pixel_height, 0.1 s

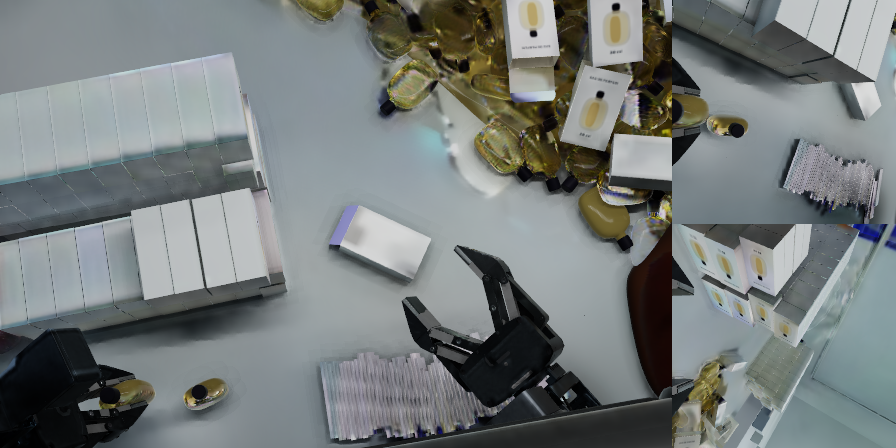R 96 736 134, -62 15 77, 65 -44 61, 63. L -204 777 26, 52 83 21, 48 -8 -87, 23. Camera 902, 0 97 25, 100 0 0

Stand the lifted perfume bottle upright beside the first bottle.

R449274167498502498501 L113405093501502508489
